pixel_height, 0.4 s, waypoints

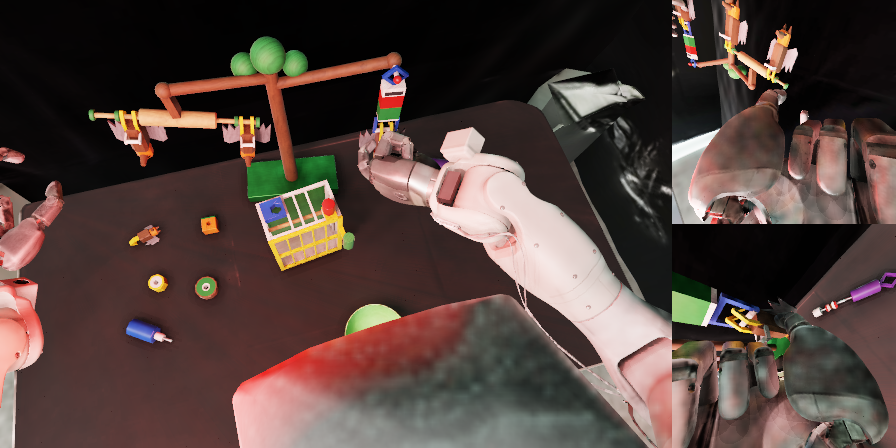R 81 608 387, -15 32 94, 99 4 14, 21, tips -42 -82 196, -39 -110 196, -23 -78 100, -3 -80 92, 15 -86 82. L -395 484 257, 33 38 86, -70 -51 49, 42, tips -46 76 196, -45 127 198, -19 78 98, 0 79 93, 19 85 82. Camera 806, 0 93 36, 100 0 0

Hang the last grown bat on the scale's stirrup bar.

R382147181500500500479t500500500i500500500 L036176322500500500502t500501500i500499500
